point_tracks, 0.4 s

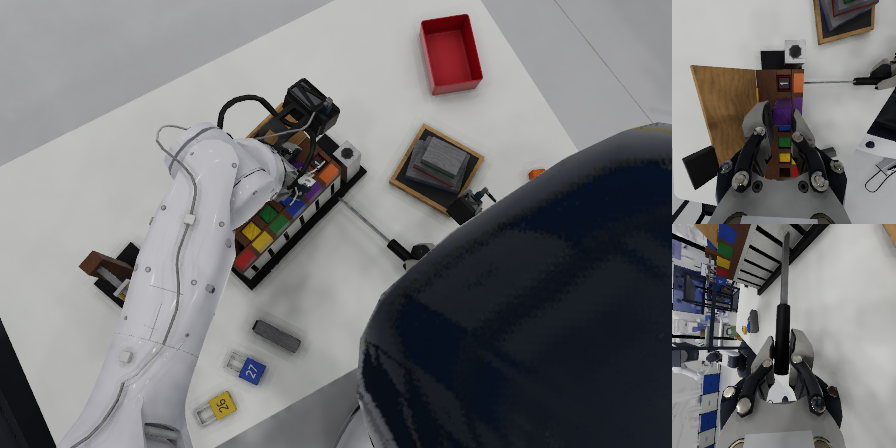R 121 64 977, -92 -3 38, 38 -25 89, 18. L -56 -76 881, 29 -11 95, 73 67 -15, 22. Camera 1023, 0 -19 -98
0: (488.8, 268.3, 0.931)
1: (408.8, 267.8, 0.960)
2: (415.2, 260.4, 0.994)
10: (263.3, 173.7, 0.767)
11: (307.9, 180.9, 0.877)
12: (286.6, 161.6, 0.884)

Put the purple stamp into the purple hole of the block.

0: (488.8, 268.4, 0.931)
1: (410.4, 266.1, 0.968)
2: (413.7, 262.2, 0.986)
10: (267.1, 182.5, 0.800)
11: (314.0, 191.7, 0.909)
12: (285.8, 165.8, 0.918)
